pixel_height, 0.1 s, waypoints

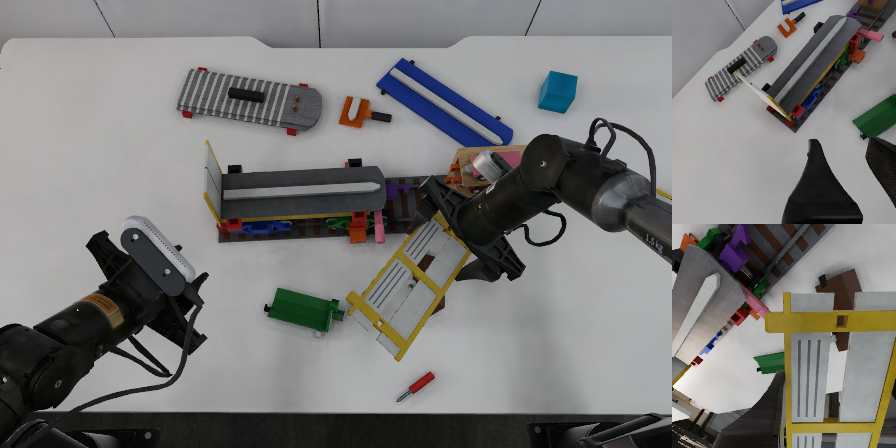R 138 698 252, -42 90 -7, 72 28 -64, 85. L -187 627 203, 34 70 63, 69 27 -67, 39. Camera 845, -1 92 38, 100 1 0

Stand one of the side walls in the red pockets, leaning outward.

R397264138454547517459 L229289207514558535501
